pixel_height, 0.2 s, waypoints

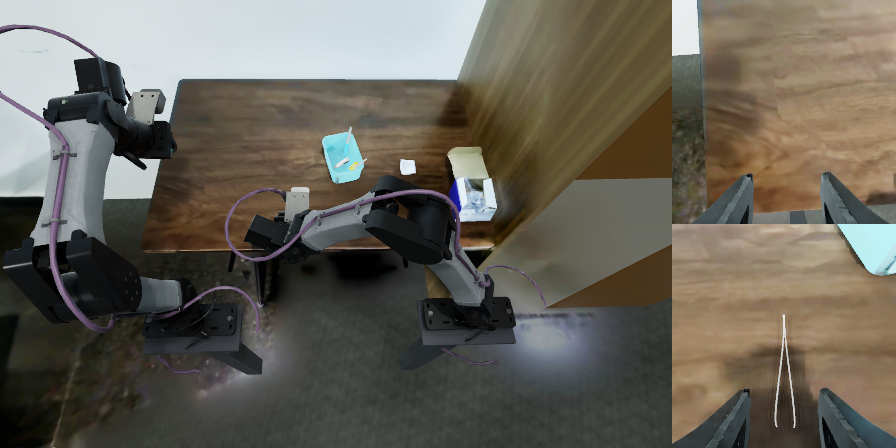R -87 817 449, -1 62 78, 100 2 0, 35. L -353 607 496, 4 87 49, 100 -3 -3, 34. Camera 867, 1 89 46, 100 -1 0

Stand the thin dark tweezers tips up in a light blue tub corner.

R300216046503501497501 L160147260500496501501
